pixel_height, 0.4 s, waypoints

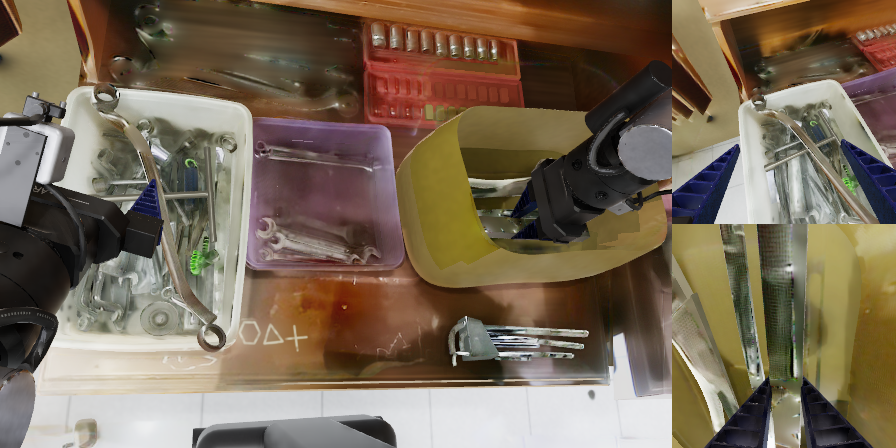R 458 682 207, 1 99 -14, 1 -14 -99, 28. L -118 521 188, 19 58 79, 97 1 -24, 103. Camera 717, 23 94 27, 97 -24 0

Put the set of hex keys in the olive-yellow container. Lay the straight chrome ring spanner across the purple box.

R516229031500500500512
